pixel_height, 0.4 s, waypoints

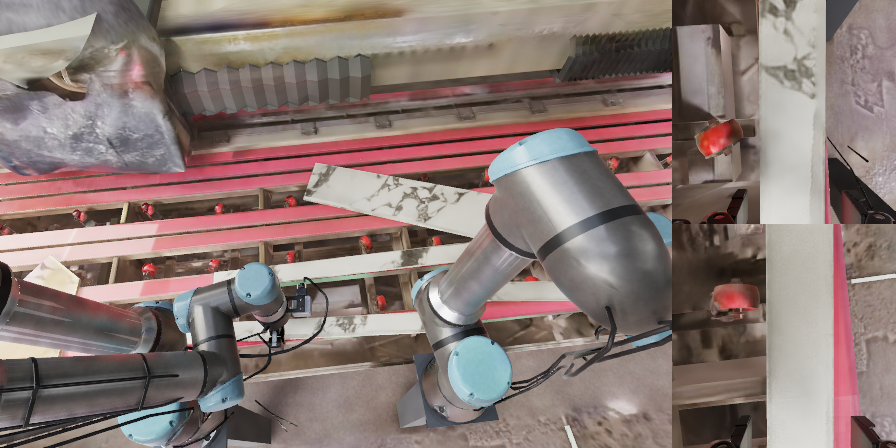R 596 976 366, 1 100 0, 0 0 -100, 71. L -161 977 269, 0 100 0, 4 0 -100, 69. Camera 1002, -2 86 50, 100 2 0

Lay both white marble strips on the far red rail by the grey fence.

R572290012500500500499 L282329013500500500501
